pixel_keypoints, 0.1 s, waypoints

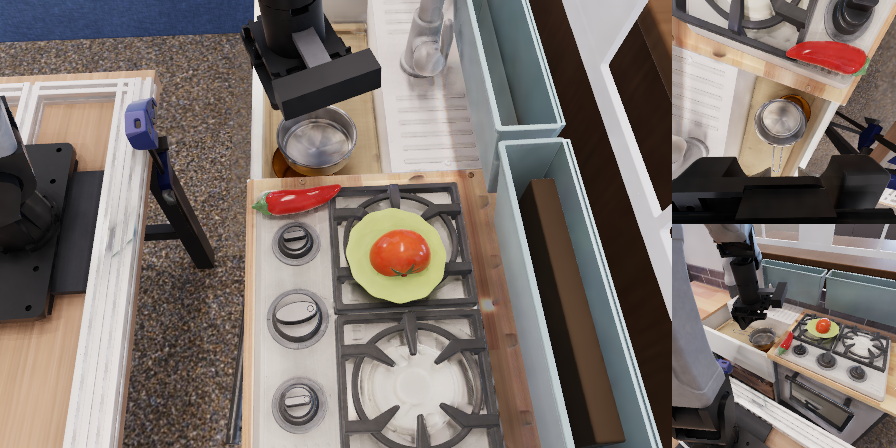R -51 -174 624, 5 47 88, -92 36 -14, 40. Camera 506, 0 -45 -89

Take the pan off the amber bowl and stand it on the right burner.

R444131496486244495441267502
